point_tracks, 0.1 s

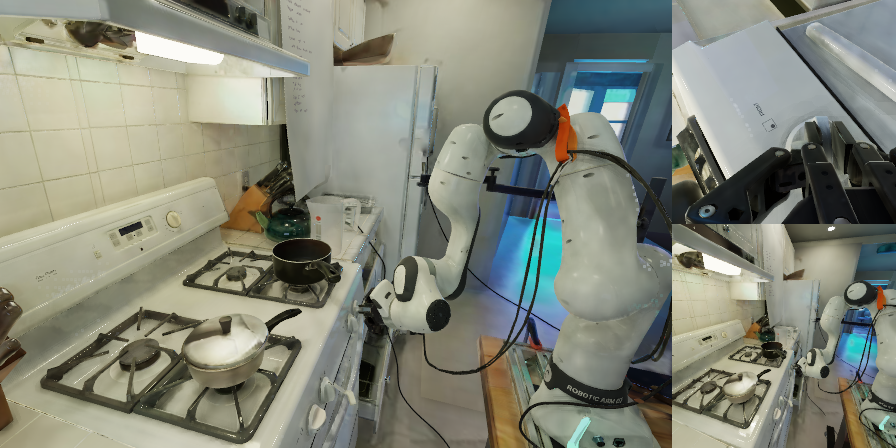R 84 266 1019, -42 19 89, -3 97 -22, 11. Camera 520, 4 -94 -33
0: (384.0, 310.8, 0.912)
1: (363.1, 304.0, 1.022)
2: (363.0, 314.3, 1.015)

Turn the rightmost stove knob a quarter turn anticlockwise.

0: (385.7, 318.7, 0.913)
1: (362.4, 306.1, 1.019)
2: (362.8, 312.6, 1.020)
